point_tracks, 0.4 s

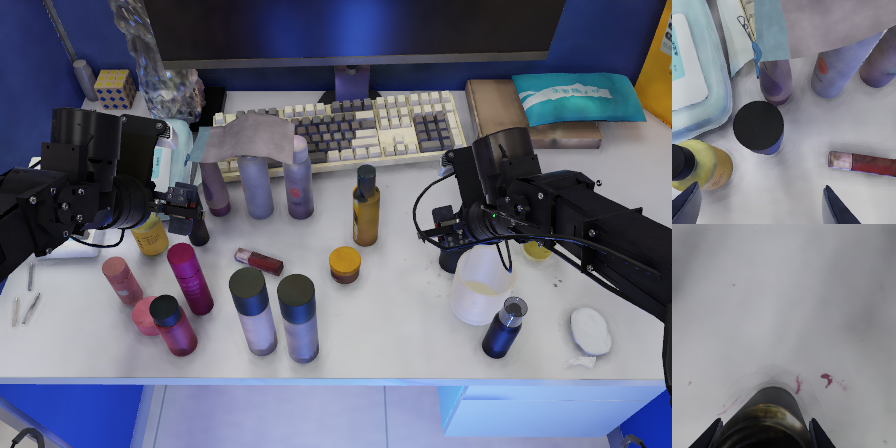R 179 6 780, -13 10 99, 97 -21 15, 43. L -224 -30 718, 18 -6 98, 97 19 -16, 62. Camera 710, -1 -60 -80
0: (497.0, 219.2, 0.662)
1: (440.7, 232.9, 0.776)
2: (481.8, 223.8, 0.785)
10: (112.7, 204.0, 0.600)
11: (194.4, 207.3, 0.711)
12: (137.3, 195.7, 0.725)

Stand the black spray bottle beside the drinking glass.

0: (496.5, 221.6, 0.666)
1: (436.6, 236.3, 0.779)
2: (487.0, 225.4, 0.790)
10: (74.1, 214.8, 0.610)
11: (159.7, 218.2, 0.723)
12: (103.3, 207.0, 0.735)
